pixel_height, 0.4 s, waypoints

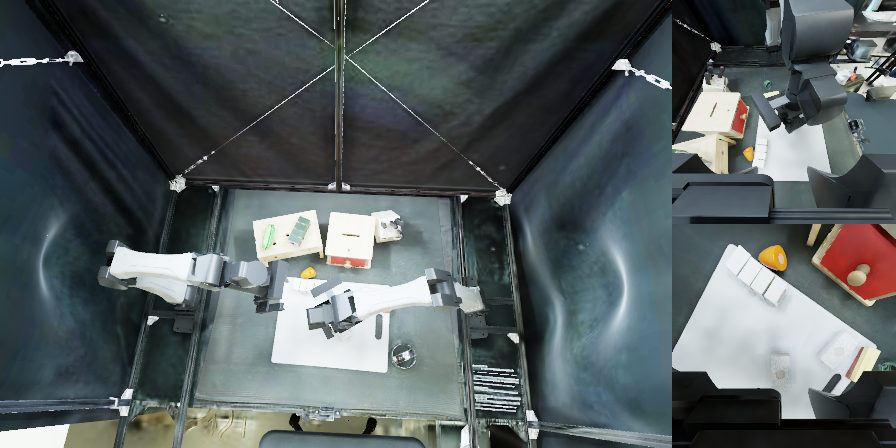R 20 1273 193, -7 98 19, 88 -3 47, 74. L -151 1118 255, 73 68 -6, -9 1 -100, 74. Camera 1353, 0 92 38, 100 0 0

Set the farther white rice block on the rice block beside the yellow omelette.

R344328085499501502500 L283295234
